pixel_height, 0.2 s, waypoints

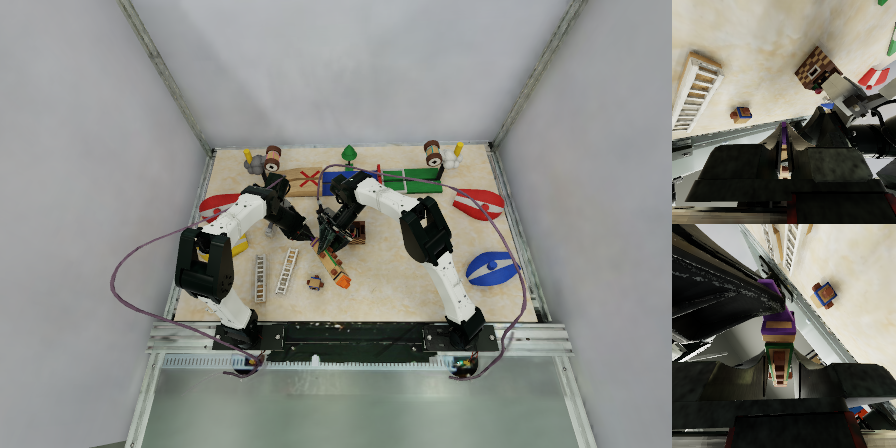R -67 831 374, -67 43 -61, 61 79 -11, 31. L -105 861 436, 53 85 4, 67 -44 60, 5. Camera 972, -3 87 49, 100 4 0

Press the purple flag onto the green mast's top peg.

R324251139501500500469 L314239115499501500495
